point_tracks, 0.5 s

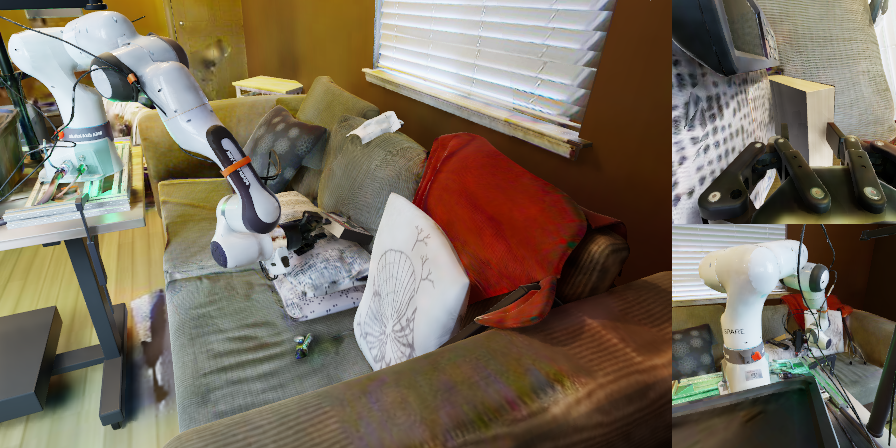R -33 13 1245, 71 -17 68, 29 -82 -50, 46. Camera 424, 0 -87 -48
0: (292.2, 236.2, 1.163)
1: (321.5, 237.5, 1.261)
2: (327.7, 219.1, 1.228)

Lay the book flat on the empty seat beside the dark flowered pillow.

0: (297.2, 235.1, 1.175)
1: (326.1, 236.1, 1.273)
2: (331.8, 217.4, 1.241)
